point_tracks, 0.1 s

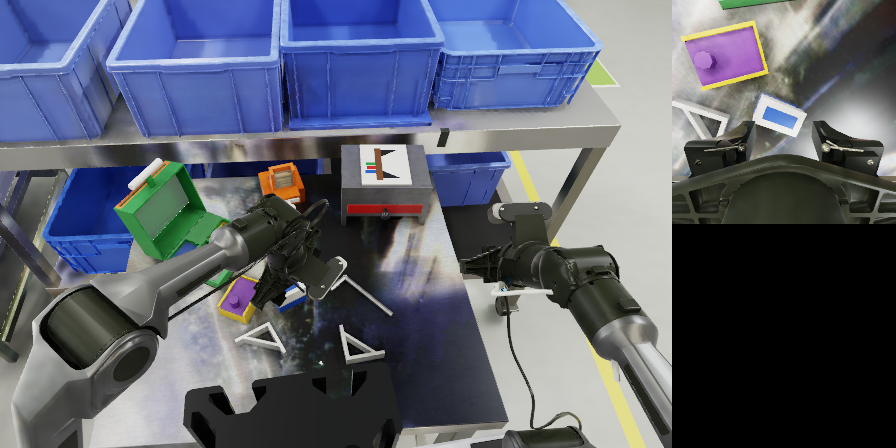R 259 59 715, -4 2 100, -100 4 -4, 34. L -80 102 794, -2 47 88, 57 -72 40, 60. Camera 739, 0 -66 -76
0: (534.8, 266.7, 0.595)
1: (515.1, 260.2, 0.716)
2: (481.9, 261.6, 0.714)
10: (284.8, 253.7, 0.689)
11: (304.1, 264.7, 0.810)
12: (276.5, 299.6, 0.778)

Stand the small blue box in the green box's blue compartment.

0: (534.8, 266.7, 0.595)
1: (515.1, 260.2, 0.716)
2: (481.9, 261.5, 0.714)
10: (289.8, 256.8, 0.689)
11: (306.3, 266.8, 0.812)
12: (265.5, 294.9, 0.780)
